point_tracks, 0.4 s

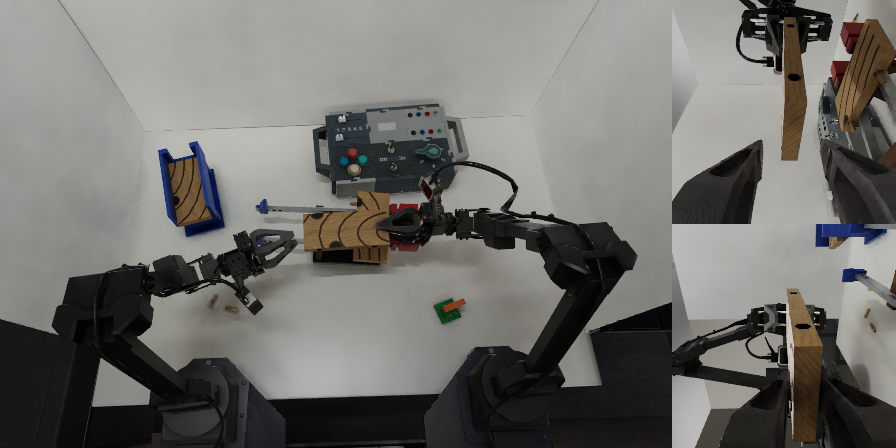R 93 9 861, -100 6 -1, 1 38 92, 16. L -93 31 851, 92 -36 14, 1 38 92, 40. Camera 1017, -1 -39 -92
0: (440.6, 225.2, 0.863)
1: (382.5, 225.3, 0.844)
2: (380.9, 231.9, 0.877)
10: (232.1, 261.6, 0.835)
11: (291.0, 244.4, 0.879)
12: (287.7, 234.0, 0.824)

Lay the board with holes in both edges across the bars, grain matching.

0: (440.6, 225.3, 0.863)
1: (382.1, 226.9, 0.852)
2: (381.2, 230.6, 0.870)
10: (224.5, 266.6, 0.831)
11: (283.9, 248.9, 0.876)
12: (280.3, 238.7, 0.821)
